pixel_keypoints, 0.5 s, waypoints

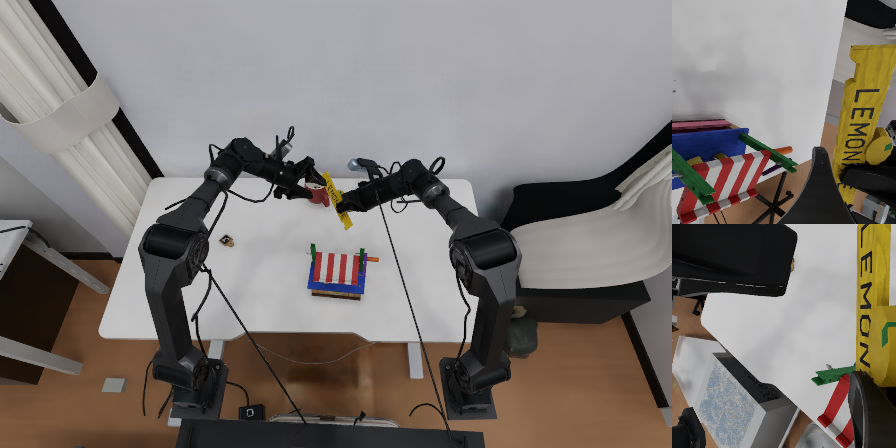R 16 -43 942, -73 28 63, 65 0 76, 5. L -52 -94 933, 74 24 63, 65 -52 -56, 48. Camera 1090, -1 -52 -85

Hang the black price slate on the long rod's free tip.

R540456498505487506509485500 L426450537470444551455474546
